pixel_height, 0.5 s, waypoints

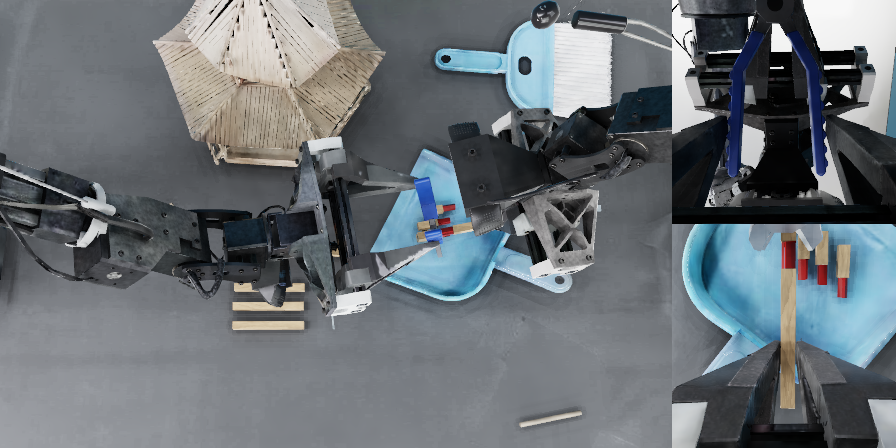R 155 734 214, -33 94 -7, -19 1 98, 7. L 67 661 196, 97 17 17, -17 -1 98, 52. Camera 809, -1 96 27, 100 1 0

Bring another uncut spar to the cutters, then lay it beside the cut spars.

R498221075500499500493 L424210161499499496497
